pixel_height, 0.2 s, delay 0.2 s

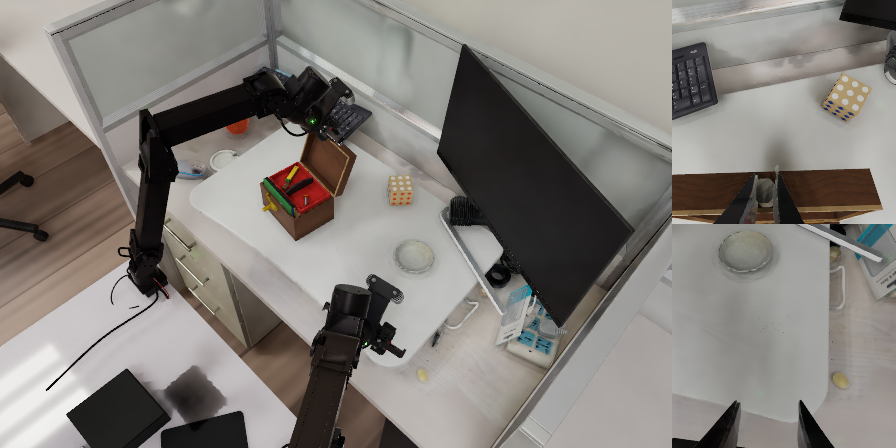R 83 933 470, 42 71 56, 80 1 -61, 36. L -4 849 923, 51 76 40, 61 1 -79, 13. Camera 1063, 0 79 61, 100 0 0

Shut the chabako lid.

R377322131500500500499 L334132212499501501495
